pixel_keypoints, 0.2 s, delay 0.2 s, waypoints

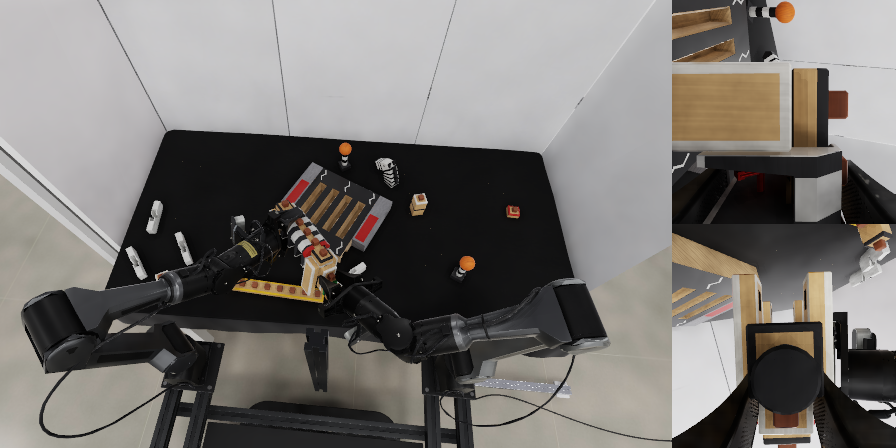R -10 115 783, -59 -38 71, -81 30 -51, 31. L -94 -2 851, 64 -46 62, 18 -69 -70, 61. Camera 922, 2 -50 -87

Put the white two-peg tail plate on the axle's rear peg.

R531623500500574491492579512 L421542492465495507462514474
